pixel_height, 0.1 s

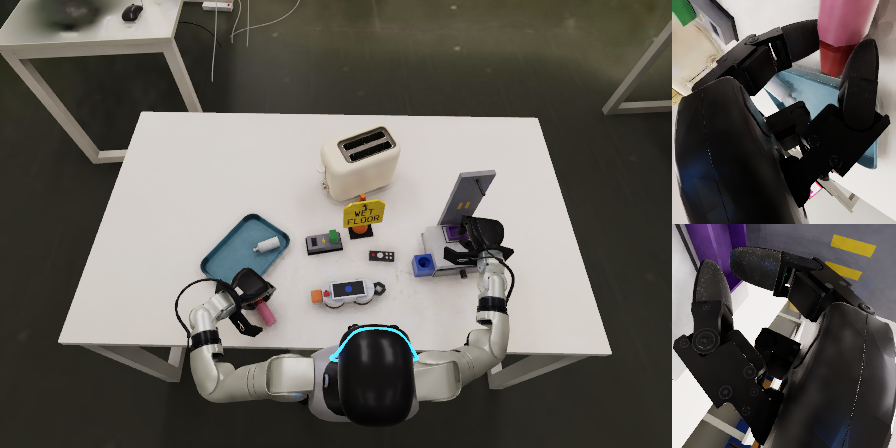R 346 948 504, -10 93 35, -10 -36 93, 8, tips 6 78 128, 5 94 124, -40 45 61. L -207 1024 348, -1 100 0, -81 -1 -59, 23, tips -2 -72 130, -3 -100 133, -41 -42 56. Camera 1046, 0 87 50, 100 0 0

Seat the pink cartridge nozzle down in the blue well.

R457236123503493505510t500499500i500500500 L266293043500494488477i500500500
